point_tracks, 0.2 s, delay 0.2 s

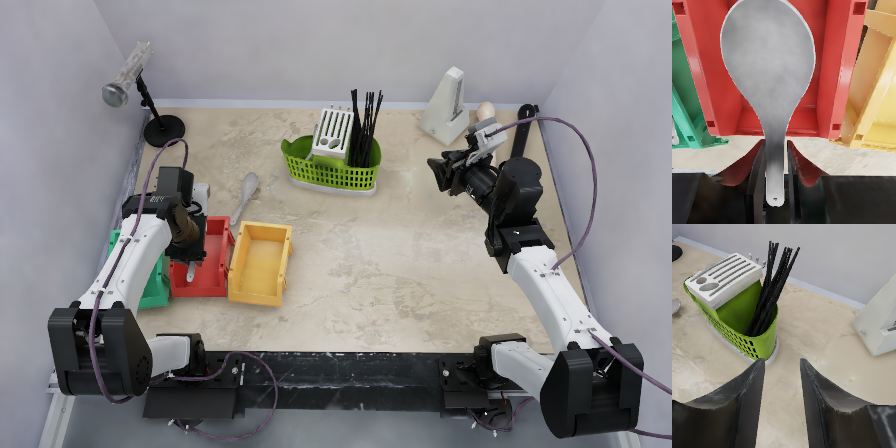R 206 -131 858, -50 -72 49, 87 -44 24, 30. L -305 75 933, -6 24 97, 100 3 6, 14. Camera 975, 0 -47 -88
0: (479.5, 199.4, 0.799)
1: (429.3, 163.0, 0.852)
2: (449.7, 152.9, 0.864)
10: (178.7, 248.8, 0.817)
11: (202.8, 259.0, 0.934)
12: (186.9, 258.6, 0.932)

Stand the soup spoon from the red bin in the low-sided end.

0: (479.5, 199.5, 0.799)
1: (429.2, 163.0, 0.852)
2: (449.8, 152.8, 0.864)
10: (181.8, 230.4, 0.809)
11: (217.7, 232.8, 0.924)
12: (209.4, 231.0, 0.928)
